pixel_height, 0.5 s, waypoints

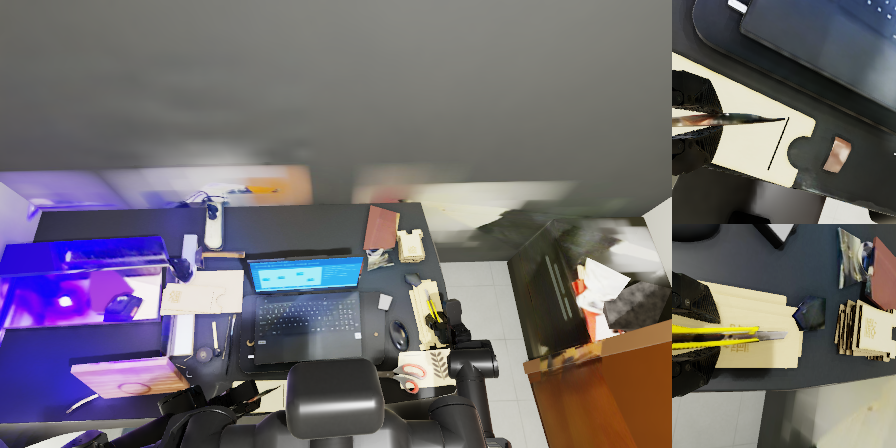R 348 1436 328, -12 81 57, 98 0 20, 26. L -261 1443 60, 38 91 18, 45 -1 -89, 12. Camera 1467, 0 90 43, 100 0 0

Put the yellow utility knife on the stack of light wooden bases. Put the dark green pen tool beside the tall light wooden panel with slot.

R434315031500500500525 L257397025501500499525
